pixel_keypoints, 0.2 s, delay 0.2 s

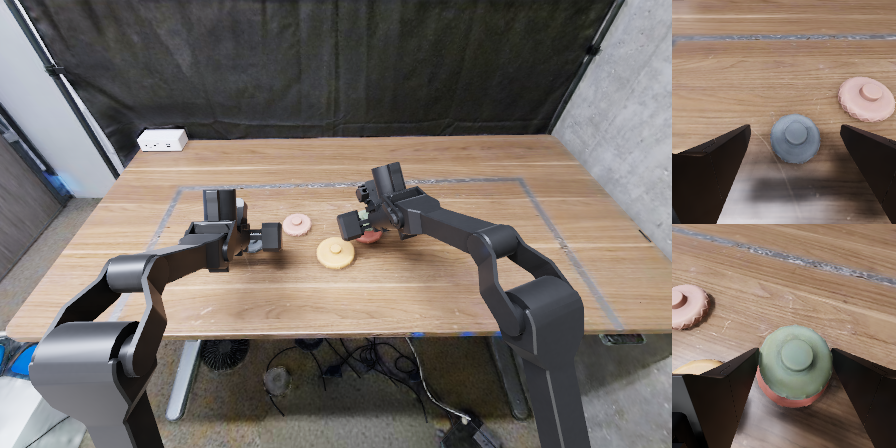R 78 -12 799, -26 2 96, 93 -27 26, 62. L -211 24 760, -1 -9 100, 100 -2 1, 81. Camera 622, -1 -69 -72

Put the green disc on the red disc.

R550496514517504513542492510 L396526500431514500392515500
